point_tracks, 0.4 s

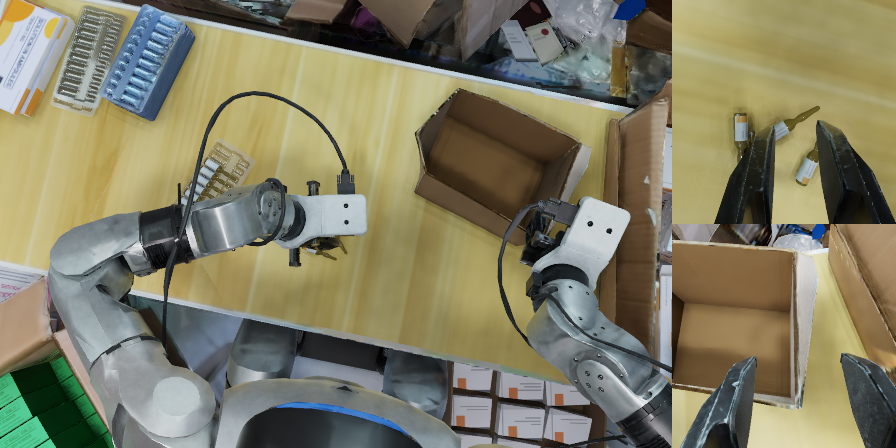R 261 -4 711, 26 -60 76, 93 36 -3, 46. L -3 12 817, 50 16 85, 2 98 -20, 21. Camera 866, 0 -9 -100
0: (563.3, 291.0, 0.620)
1: (534.0, 210.2, 0.712)
2: (587.6, 230.8, 0.710)
10: (282.2, 217.7, 0.715)
11: (333.9, 248.1, 0.813)
12: (333.2, 218.1, 0.821)

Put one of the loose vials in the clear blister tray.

0: (563.2, 291.0, 0.620)
1: (534.0, 210.1, 0.712)
2: (587.7, 230.8, 0.710)
10: (306.3, 236.9, 0.713)
11: (330.1, 269.2, 0.823)
12: (336.6, 240.2, 0.829)
